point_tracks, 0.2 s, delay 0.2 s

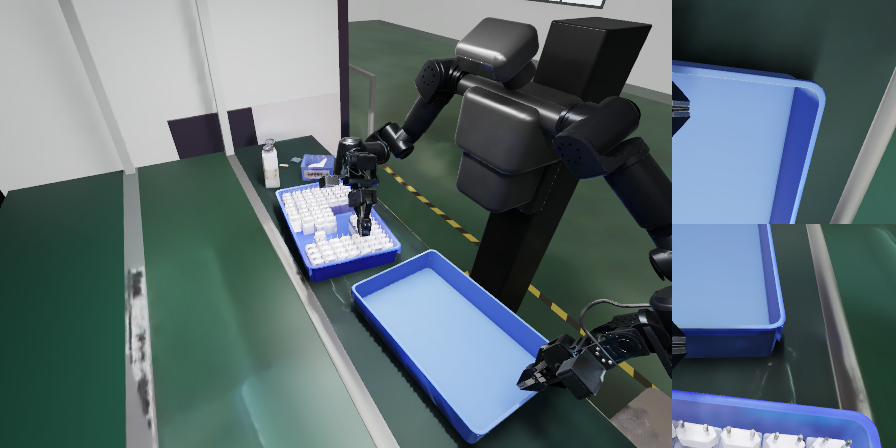R 84 22 1046, 7 100 -7, -40 9 91, 0. L 376 310 711, -47 63 61, -53 -76 38, 0. Camera 801, 0 -80 -60
0: (361.8, 190.8, 1.054)
1: (366.6, 231.4, 1.037)
2: (363.3, 231.9, 1.055)
10: (580.6, 356.5, 0.637)
11: (523.0, 376.7, 0.715)
12: (530.4, 386.1, 0.707)

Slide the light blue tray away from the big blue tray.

10: (555.0, 351.8, 0.701)
11: (509.5, 379.4, 0.768)
12: (517.3, 387.5, 0.759)
